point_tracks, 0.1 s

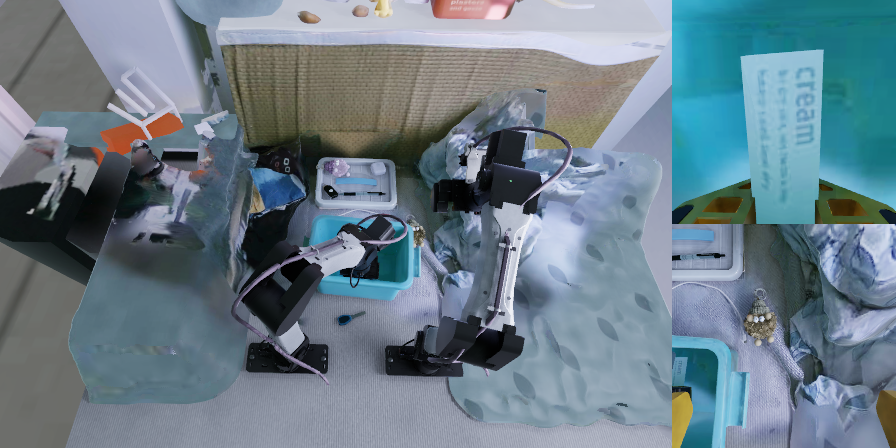R 275 -50 812, 1 2 100, 100 3 -1, 94. L 61 131 1027, 4 35 94, 99 8 -8, 20. Camera 994, 0 -51 -86
0: (485.2, 195.0, 0.692)
1: (437.2, 199.8, 0.813)
2: (490.4, 201.3, 0.812)
10: (359.2, 261.1, 0.915)
11: (365.9, 273.0, 1.025)
12: (351.3, 271.8, 1.028)

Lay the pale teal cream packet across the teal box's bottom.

0: (485.2, 195.0, 0.692)
1: (437.2, 199.7, 0.813)
2: (490.4, 201.2, 0.811)
10: (359.0, 263.9, 0.926)
11: (364.1, 276.5, 1.036)
12: (351.3, 275.2, 1.038)
